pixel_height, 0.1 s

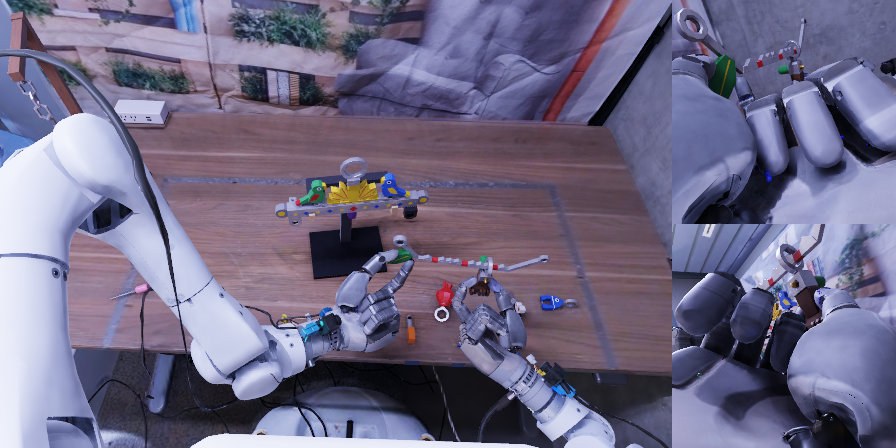R 252 662 351, 0 -65 76, 99 -9 -8, 14, tips -45 -153 236, -44 -176 237, -19 -135 143, 4 -133 146, 21 -137 140. L 107 610 365, 63 -66 40, 75 66 -10, 22, tips -78 151 215, -80 184 217, -35 141 113, -14 141 110, 7 145 107. Camera 881, 0 81 58, 100 0 0

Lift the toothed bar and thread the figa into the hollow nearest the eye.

R473280220501500502486t500500500m500500500r500500500 L401259270500500500478t500500500i500501500r500500500l500500500
